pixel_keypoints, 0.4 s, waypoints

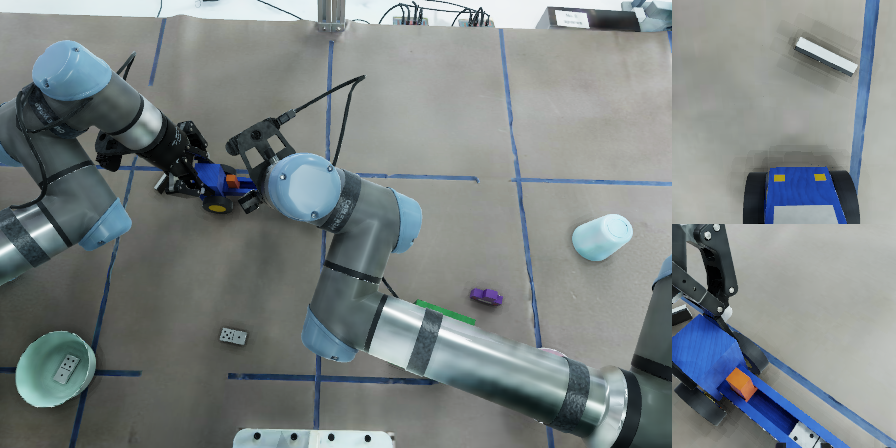R -117 -69 785, -27 -9 96, 83 -53 19, 25. L -236 -84 812, 33 35 88, 3 -93 36, 47. Camera 807, 1 -35 -94

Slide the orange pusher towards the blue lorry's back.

R446399519416441496424413503 L331384500375424491373443509
